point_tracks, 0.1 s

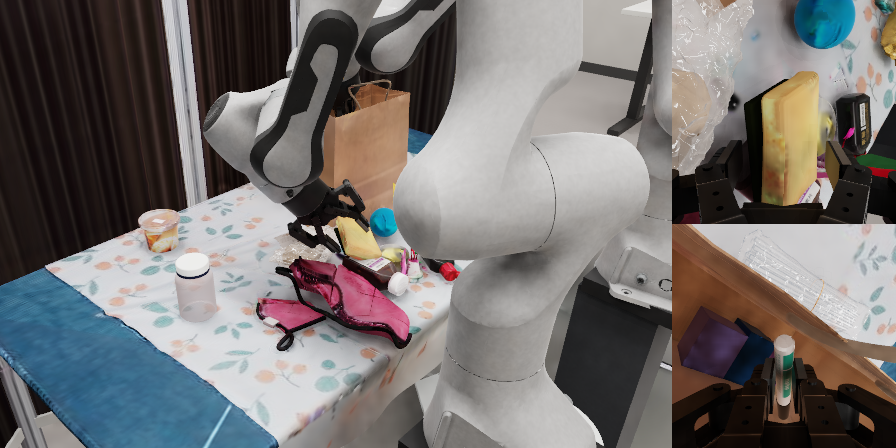R 28 -190 1201, 17 59 79, 15 -81 57, 12. L 22 20 1068, 61 56 56, 77 -59 -25, 56. Camera 616, 1 -87 -49
0: (339.9, 83.0, 1.106)
1: (348.7, 135.1, 1.192)
2: (351.0, 123.6, 1.210)
10: (305.3, 195.2, 1.001)
11: (365.2, 222.4, 1.058)
12: (331.9, 247.4, 1.077)

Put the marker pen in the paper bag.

0: (341.3, 92.3, 1.116)
1: (350.0, 140.9, 1.206)
2: (351.4, 133.7, 1.218)
10: (305.3, 195.2, 1.001)
11: (365.1, 222.4, 1.058)
12: (331.9, 247.3, 1.077)
